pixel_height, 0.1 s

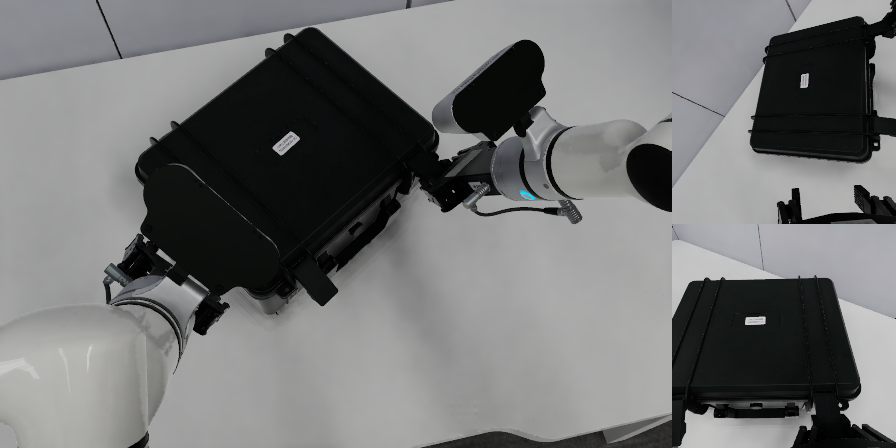R 109 690 370, -37 84 39, 71 -1 70, 22. L -138 619 232, -7 84 54, 76 40 -52, 60. Camera 824, 0 91 41, 100 0 0

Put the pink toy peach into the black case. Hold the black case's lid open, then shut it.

R440176133500500500526 L180275205500500500501
